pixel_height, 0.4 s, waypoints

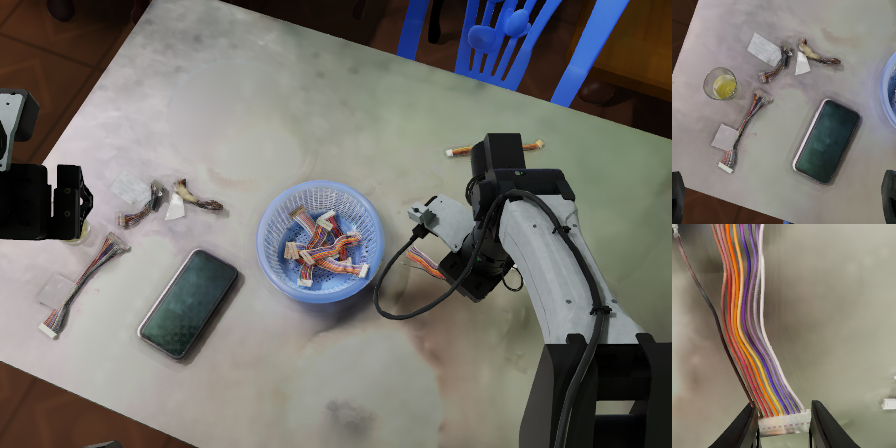R 175 782 277, -6 100 1, 69 3 73, 27. L -303 554 281, 4 89 46, 100 -2 -5, 98. Camera 872, 0 91 42, 100 0 0

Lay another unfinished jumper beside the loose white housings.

R540311067502498506493 L035199319500500500500
